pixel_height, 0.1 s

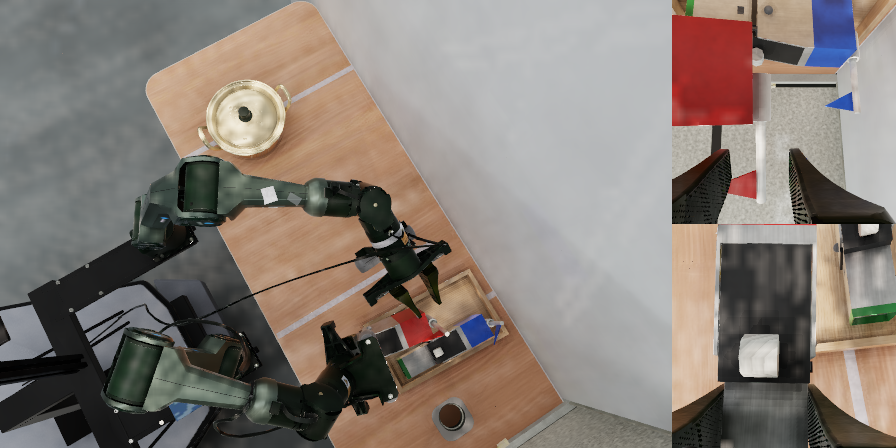R 37 971 -38, 28 88 37, 38 26 -89, 42. L 156 906 45, 49 49 -72, 83 -1 56, 35. Camera 1102, 0 98 20, 100 0 0

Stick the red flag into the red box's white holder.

R356351131500500500458 L421300203501502499501
